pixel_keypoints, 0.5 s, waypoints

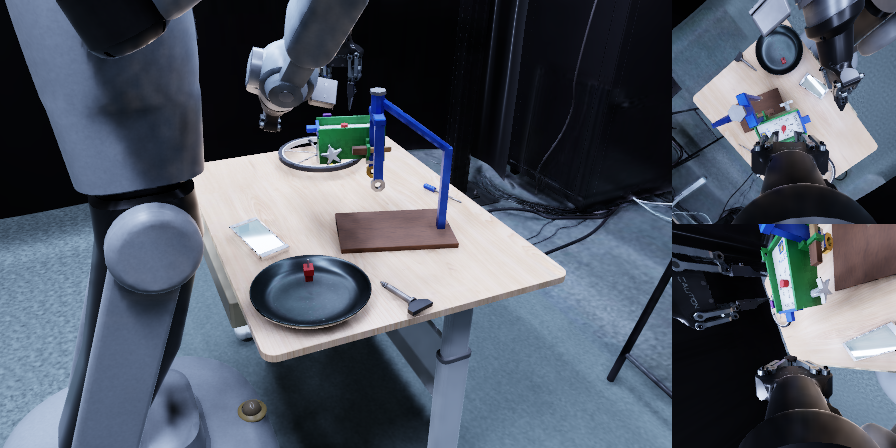R -140 -206 1169, -23 9 97, -11 99 -12, 0. L 9 -239 1165, 4 86 51, -96 -11 26, 35. Camera 628, -1 -87 -49

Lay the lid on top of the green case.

R438321500 L436215577404295547451309553
